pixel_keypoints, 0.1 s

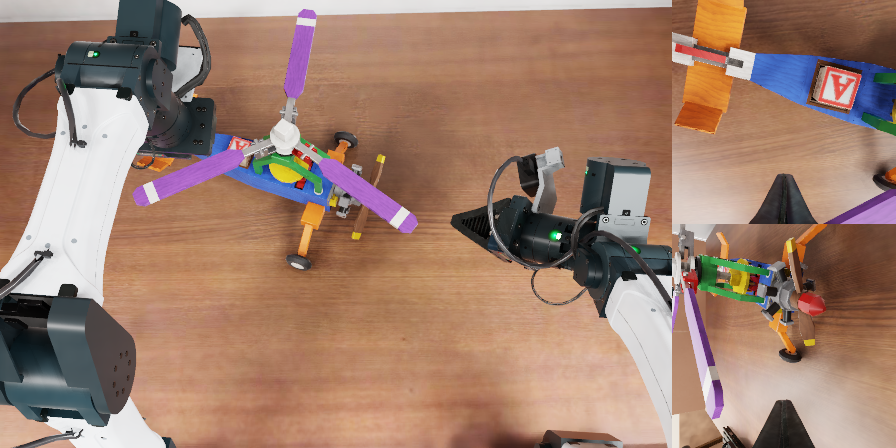R 158 -3 782, -77 -19 61, 55 29 79, 0. L -188 -104 797, 3 11 99, 100 7 -3, 0. Camera 904, -1 -36 -93

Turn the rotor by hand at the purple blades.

R720526500623493500629499500 L328367512363402510348400510
